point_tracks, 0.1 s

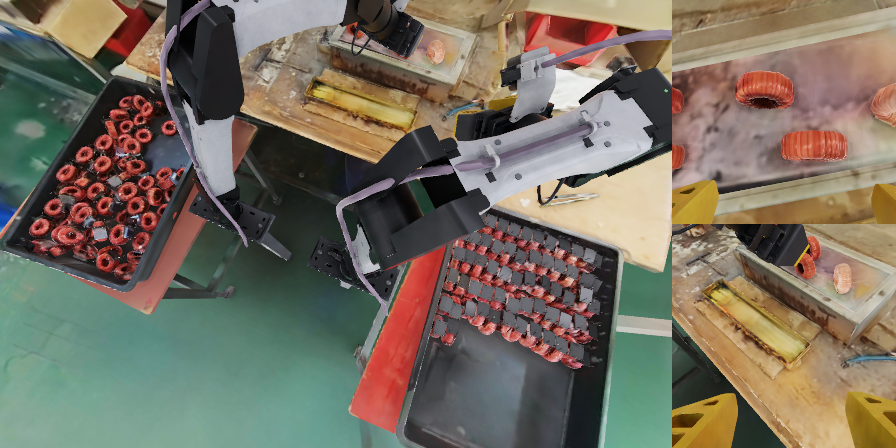R 238 -187 449, -31 -64 70, 93 -35 10, 54. L 129 -425 599, 42 -35 84, 81 57 -16, 76. Camera 654, -1 -26 -96
0: (540.2, 142.5, 0.364)
1: (459.4, 118.7, 0.445)
2: (498.6, 104.9, 0.452)
10: (378.8, 16.8, 0.498)
11: (412.6, 42.2, 0.591)
12: (376.1, 22.7, 0.607)

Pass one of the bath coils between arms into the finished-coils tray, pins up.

0: (540.4, 142.3, 0.364)
1: (459.6, 118.6, 0.445)
2: (498.5, 104.9, 0.452)
10: (386.4, 26.2, 0.508)
11: (418.0, 49.6, 0.602)
12: (381.5, 30.5, 0.617)
